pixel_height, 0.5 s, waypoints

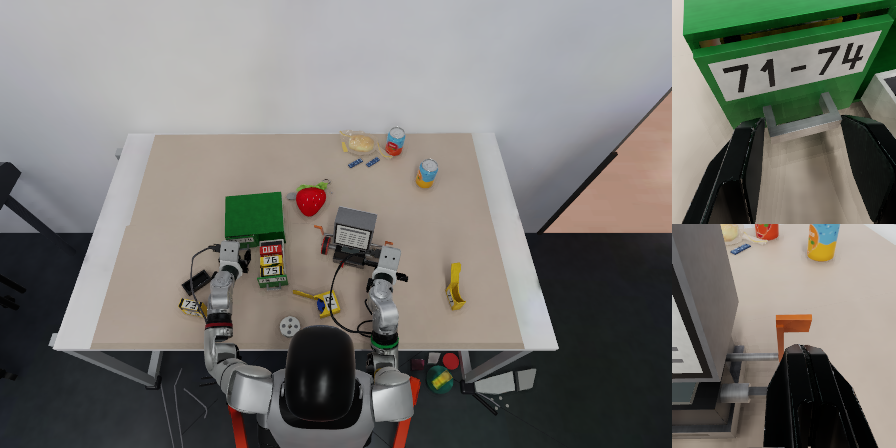R 165 984 492, 23 33 92, 97 0 -24, 0. L -260 1075 538, 11 46 88, 99 0 -12, 42. Camera 1107, 2 86 51, 100 -2 0

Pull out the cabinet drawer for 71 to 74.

R389252123500500500501 L241272034501498500497
